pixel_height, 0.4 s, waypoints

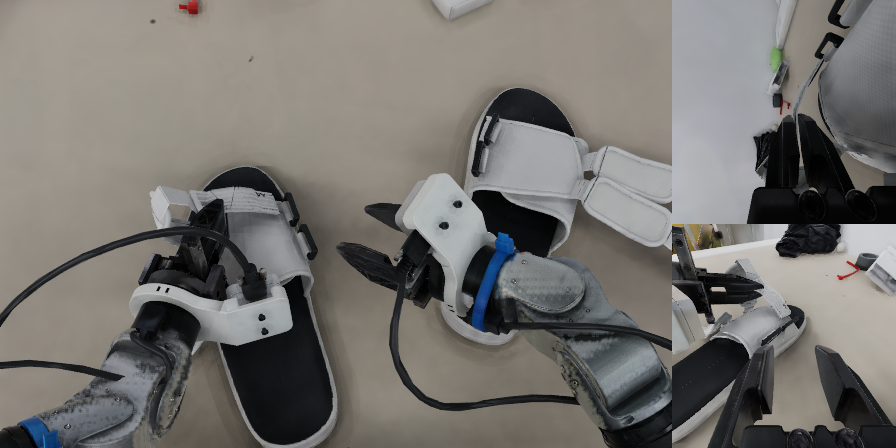R 22 573 278, -79 35 51, 54 0 84, 36. L -99 581 299, 24 20 95, 5 97 -22, 2. Camera 661, 0 89 45, 100 0 0

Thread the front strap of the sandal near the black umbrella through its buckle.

R363235088500500500499 L221218078500500500498
